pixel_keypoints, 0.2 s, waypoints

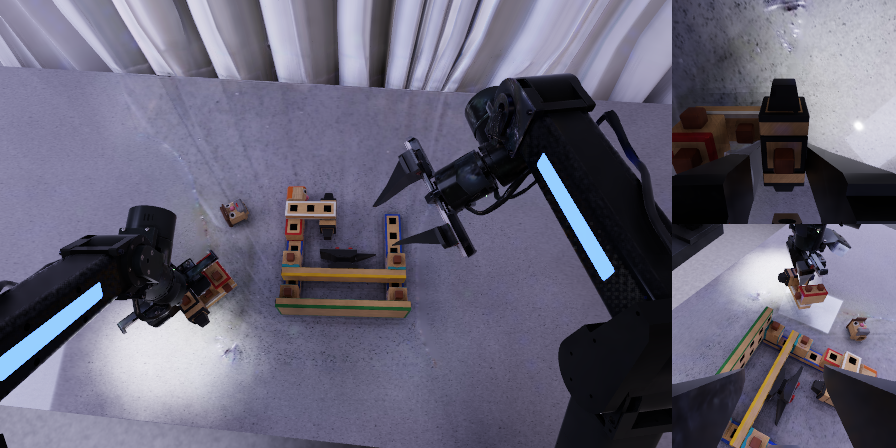R 75 -3 533, -75 45 49, -39 -89 22, 59. L -259 131 667, -3 36 93, -75 61 -26, 31. Camera 709, -2 -42 -91

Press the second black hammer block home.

R632432500567537499541458501 L325590468347612485366593474
